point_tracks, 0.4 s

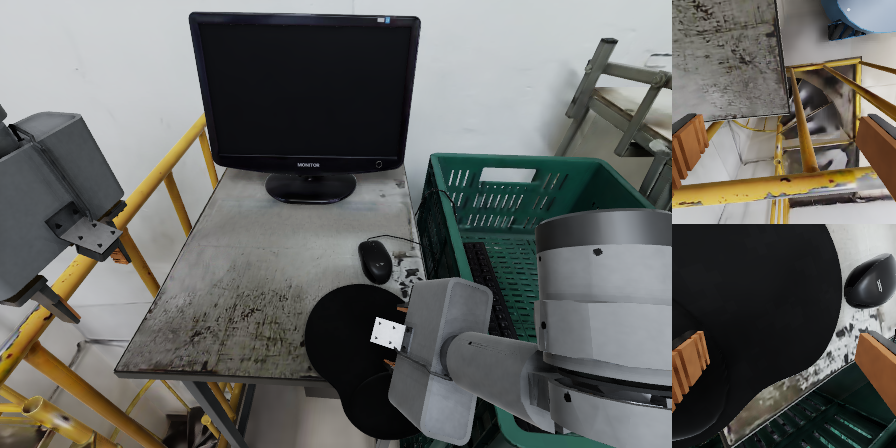R 84 151 429, -17 22 96, 29 -92 26, 68. L -248 59 329, 1 74 67, -17 66 -73, 68. Base. Camera 482, -1 -75 -66
0: (442.7, 351.2, 0.314)
1: (390.6, 370.3, 0.418)
2: (406.2, 304.1, 0.440)
10: (15.0, 185.5, 0.248)
11: (60.3, 318.9, 0.297)
12: (122.6, 250.7, 0.361)
base: (0.000, 0.000, 0.000)

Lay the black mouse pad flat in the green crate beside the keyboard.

0: (470.4, 430.1, 0.264)
1: (416.6, 430.0, 0.370)
2: (401.9, 350.6, 0.386)
10: (15.4, 185.4, 0.248)
11: (60.5, 318.8, 0.297)
12: (122.8, 250.7, 0.361)
